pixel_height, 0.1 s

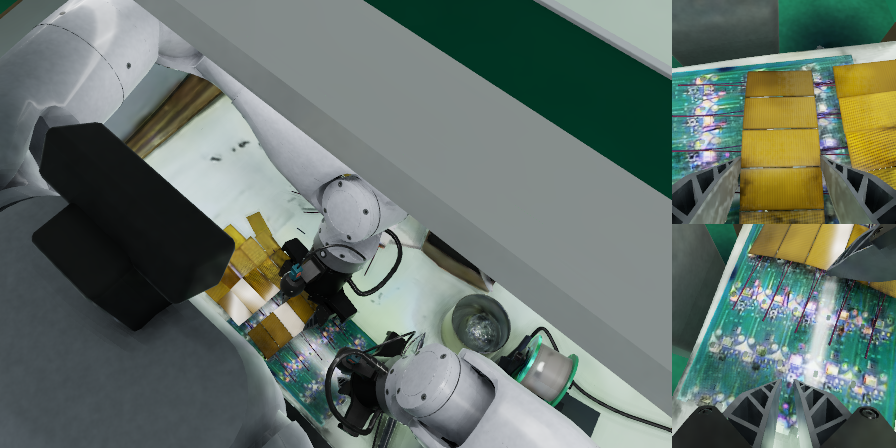R 11 799 135, -43 87 25, 49 0 87, 7. L -56 794 230, -39 87 -31, -63 0 78, 50. Camera 815, 0 90 43, 100 0 0

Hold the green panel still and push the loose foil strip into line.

R344376014500500500499 L299312018500500500491
